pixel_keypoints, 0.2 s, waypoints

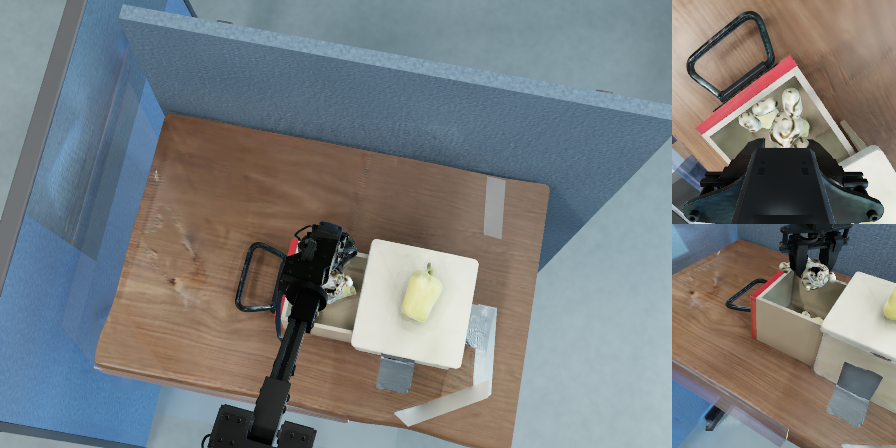R -15 68 1276, -1 26 96, 74 -65 19, 33. Camera 1372, 0 -26 -97

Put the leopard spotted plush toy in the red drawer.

R492557501487594504498578499
